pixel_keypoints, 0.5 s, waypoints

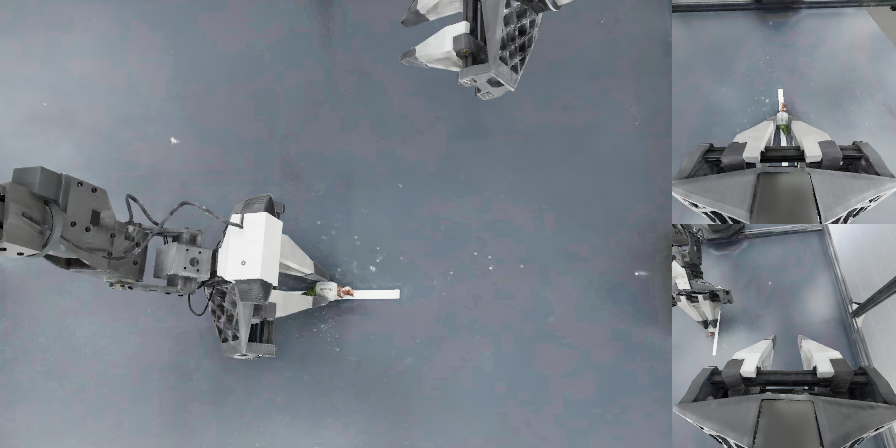R 73 -179 735, -76 15 63, 6 -95 30, 35. L -22 67 781, 81 20 55, -4 96 -29, 19. Camera 795, 0 -29 -96

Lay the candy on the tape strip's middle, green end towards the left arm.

R689161500574264499576183501 L376573516479620517480581512
